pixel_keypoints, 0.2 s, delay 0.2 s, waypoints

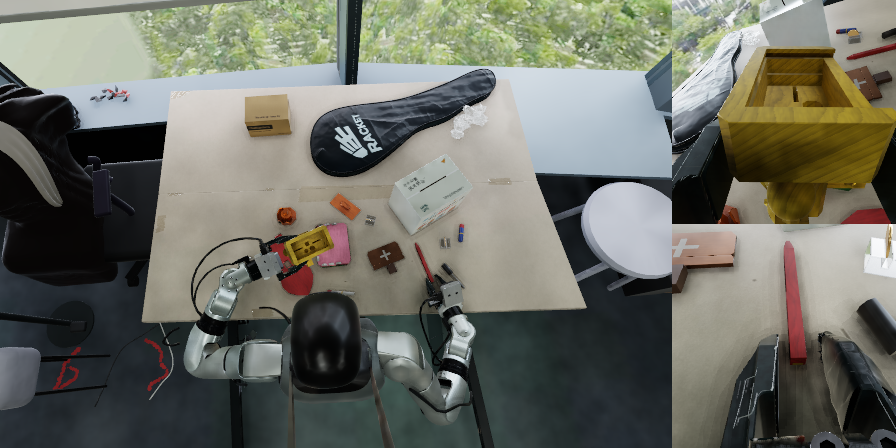R 271 157 1035, -30 -69 66, 95 -31 11, 24. L -92 63 907, 86 -39 32, 39 92 5, 62. Camera 1039, 0 -33 -94

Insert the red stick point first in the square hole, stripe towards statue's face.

R618637503592585504599582502 L418569499467550498459526501
